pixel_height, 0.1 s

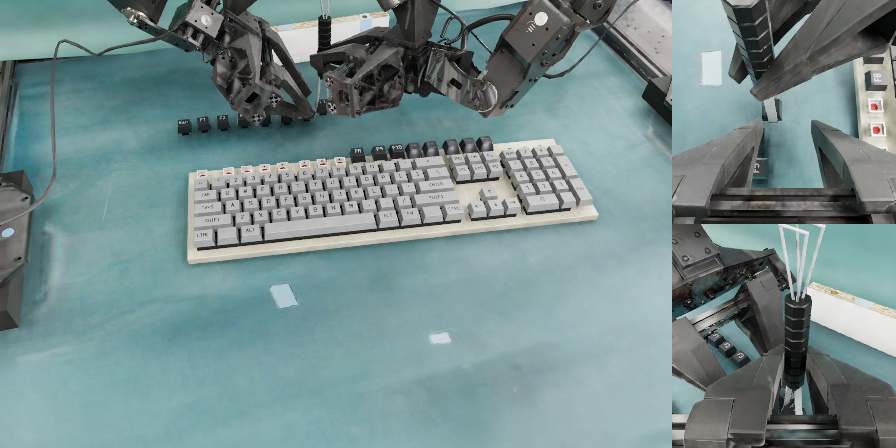R -13 381 612, -81 12 58, 59 3 81, 11. L -34 435 593, 74 67 12, 16 0 -99, 32. Camera 487, 1 74 67, 100 -1 0

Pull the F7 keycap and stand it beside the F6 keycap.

R326051099500501498489 L306092051500499499501
